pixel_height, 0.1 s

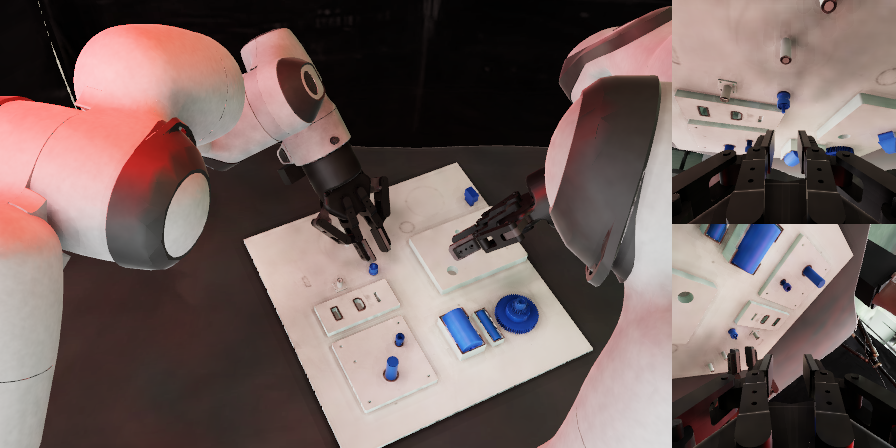R 169 795 555, -79 60 -14, -26 -53 -80, 28. L 54 894 620, 46 70 -54, 76 0 65, 22. Camera 961, 0 81 59, 100 0 0

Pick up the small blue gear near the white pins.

R466243166501499500499 L372246066500500500499
